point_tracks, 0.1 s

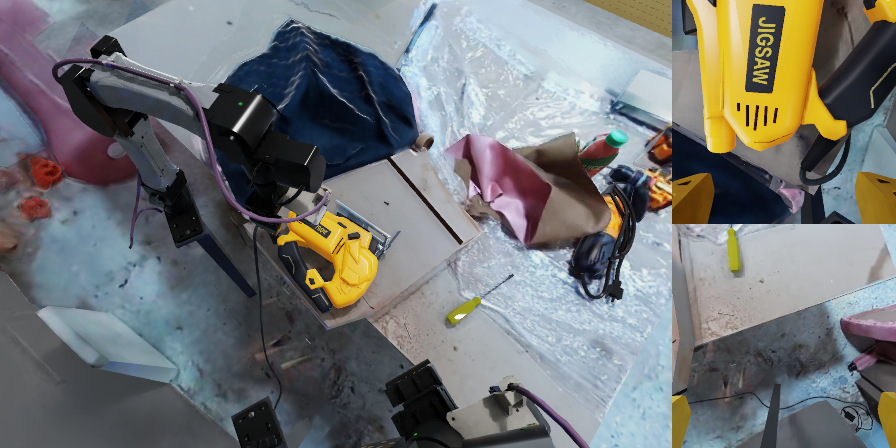R 135 237 396, 42 21 88, 47 79 -41, 93. L -97 -28 665, 12 43 90, -45 83 -33, 68. Camera 776, 0 -45 -89
0: (434.0, 469.0, 0.290)
1: (423.2, 378.0, 0.419)
2: (481.3, 476.8, 0.373)
10: (268.5, 176.2, 0.558)
11: (275.6, 228.1, 0.651)
12: (297.8, 192.1, 0.680)

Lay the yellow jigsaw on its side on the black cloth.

10: (279.1, 199.2, 0.552)
11: (278.6, 247.3, 0.645)
12: (306.2, 213.7, 0.673)
